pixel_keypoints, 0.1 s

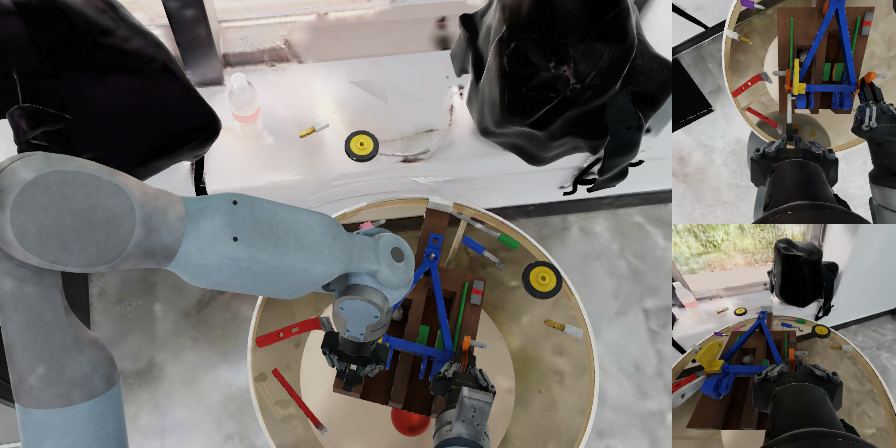R 205 201 1078, 19 -40 89, 97 24 -10, 9. L 19 235 1004, -7 62 78, 97 24 -10, 15. Camera 1232, 0 -40 -92

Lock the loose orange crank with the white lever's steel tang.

R625758500621685500633690500 L521671505520731506507726505
